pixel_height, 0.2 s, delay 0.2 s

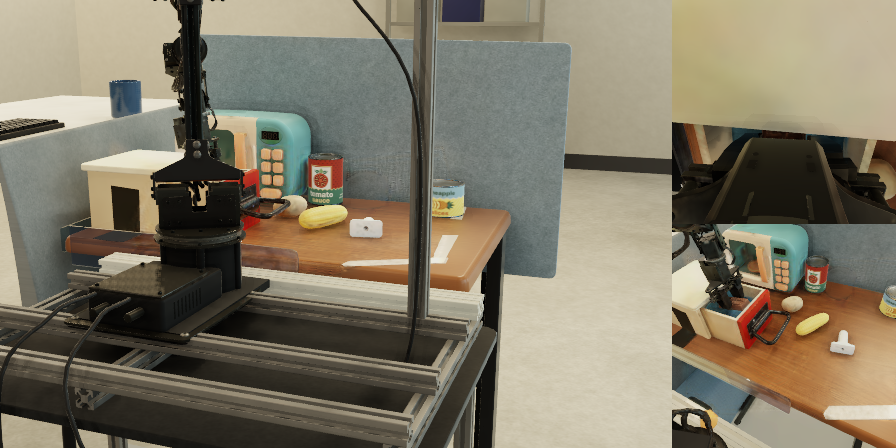R -193 232 1211, 15 98 -8, 30 4 95, 30. Camera 311, 0 24 97, 100 0 0

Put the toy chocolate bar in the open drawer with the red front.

R212184068507502517470
